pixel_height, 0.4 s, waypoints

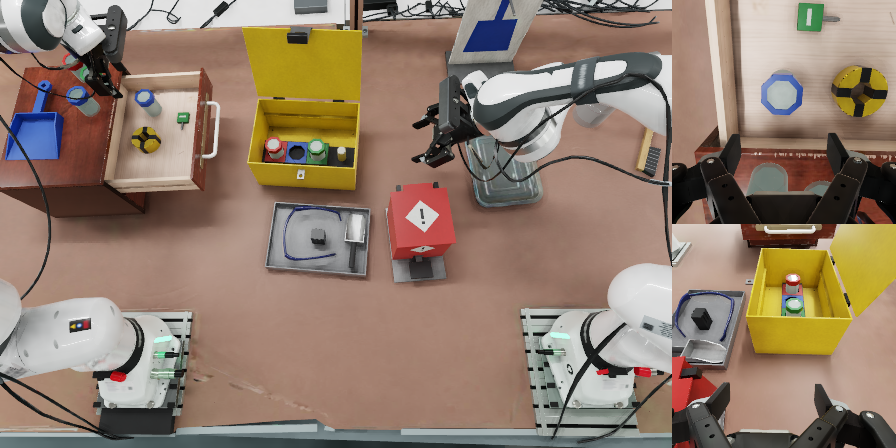R 149 867 496, -70 71 7, 9 0 100, 88. L -562 790 638, 1 100 1, 5 1 -100, 76. Camera 1038, -4 95 32, 100 5 0

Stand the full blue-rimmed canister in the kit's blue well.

R414144171500500500499 L128081242499500501501
